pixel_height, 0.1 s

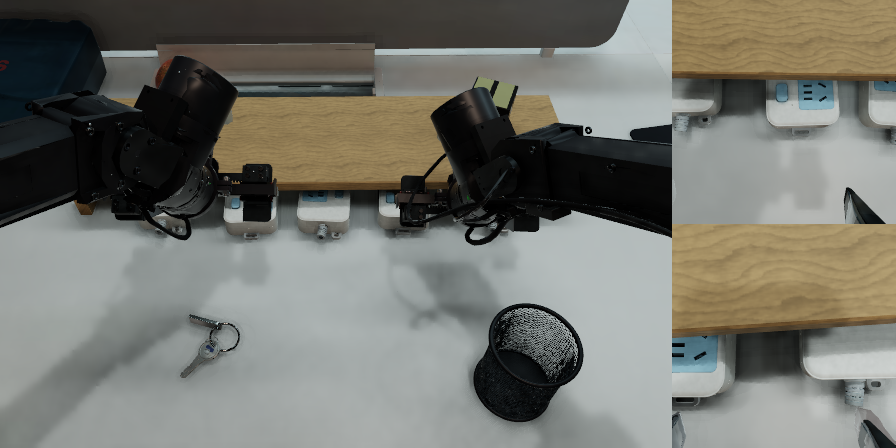R 155 543 467, 4 84 55, 100 -1 -6, 87. L -145 482 428, -1 83 55, 100 1 0, 87. Camera 607, 0 77 64, 100 0 0

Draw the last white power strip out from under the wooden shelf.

R496212065501497500501 L207203125500500500501
